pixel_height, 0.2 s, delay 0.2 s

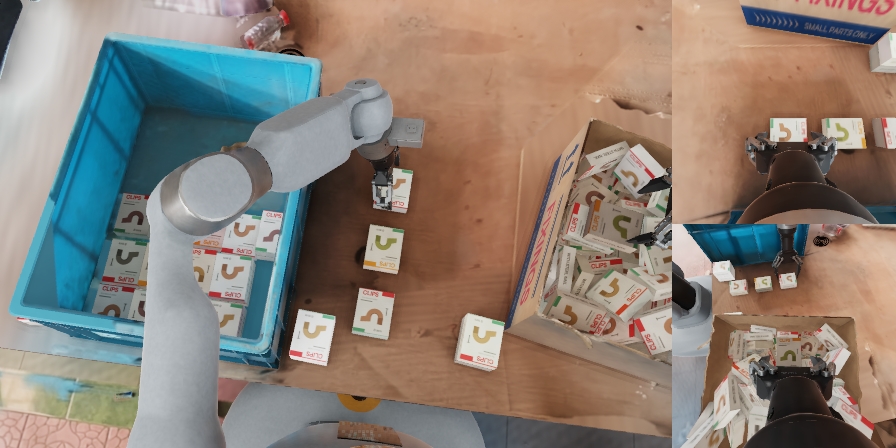R 508 958 362, -31 94 12, 34 0 94, 92. L 120 1150 500, 25 97 -5, -18 -1 -98, 101. Camera 1177, 0 94 34, 100 0 0

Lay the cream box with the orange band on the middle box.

R627220202500501500497 L395182053500500500501
